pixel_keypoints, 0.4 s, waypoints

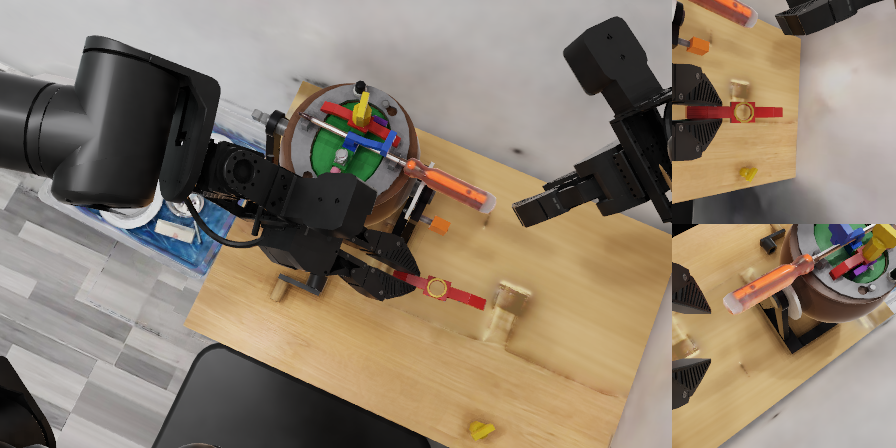R 232 -25 670, -25 18 95, 84 -46 30, 43. L 73 58 652, 70 37 61, -34 92 -17, 12. Camera 884, 0 -23 -97

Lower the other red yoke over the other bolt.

R774427500679488499723449501 L428342474498446490505422488
